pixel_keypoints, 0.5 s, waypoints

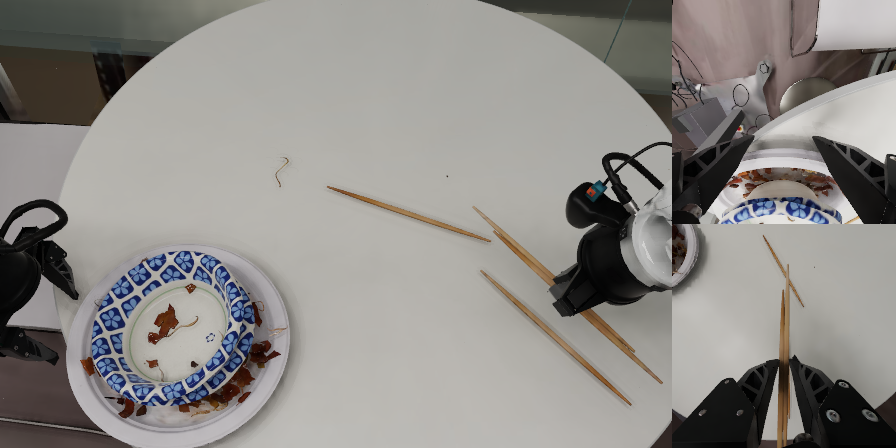R 248 65 790, -22 28 94, 77 -54 34, 10. L -335 122 880, 31 55 77, 14 -83 54, 70. Camera 827, 0 -54 -84

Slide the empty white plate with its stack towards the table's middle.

R787547491715594494727578490 L163577500243597501215702499
